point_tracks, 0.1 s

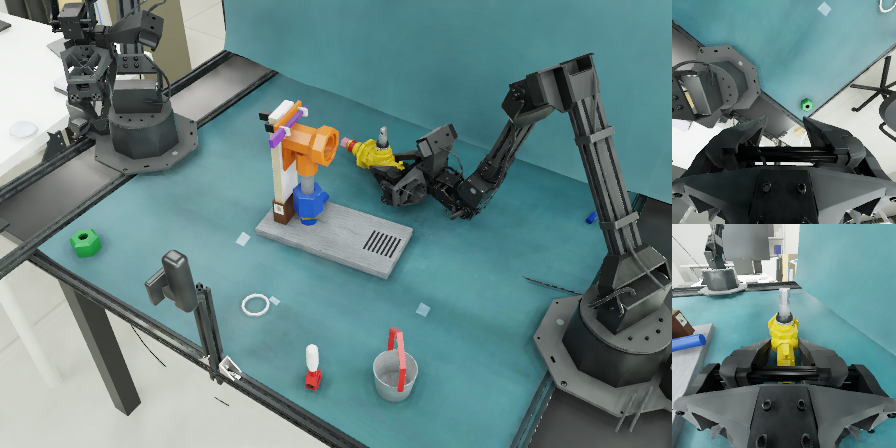R 94 -119 1241, -69 -41 59, 72 -47 51, 40. L -375 -185 1030, 0 73 68, 14 67 -73, 61. Camera 796, 0 -73 -69
0: (432.6, 186.1, 1.170)
1: (373.7, 169.5, 1.225)
2: (394.6, 156.4, 1.256)
10: (83.0, 40.0, 0.948)
11: (100.2, 123.1, 1.001)
12: (106.3, 95.7, 1.060)

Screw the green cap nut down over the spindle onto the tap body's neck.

0: (432.6, 186.5, 1.169)
1: (380.5, 166.0, 1.235)
2: (387.4, 161.6, 1.245)
10: (57.0, 46.2, 0.936)
11: (76.1, 130.0, 0.989)
12: (83.7, 101.5, 1.048)
